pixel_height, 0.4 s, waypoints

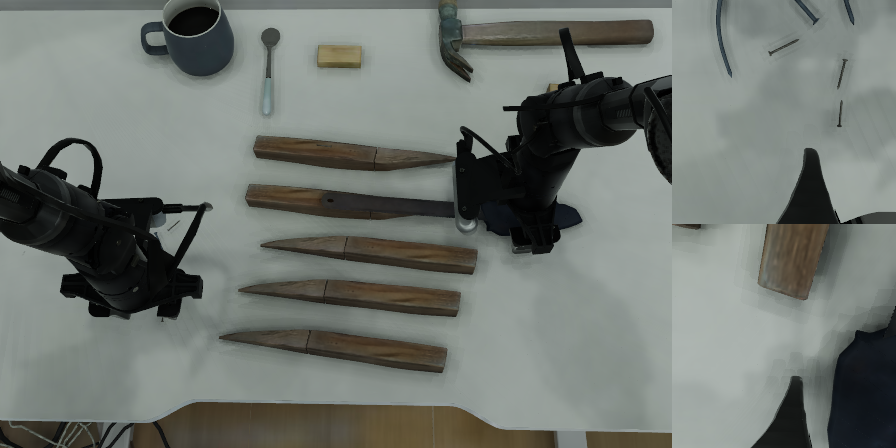R 193 818 370, -1 100 -2, -11 2 99, 69. L -238 786 254, -1 100 0, 100 1 -2, 49. Camera 842, -3 91 41, 100 3 0

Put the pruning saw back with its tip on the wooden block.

R514218020503498500501 L150306056500500500499
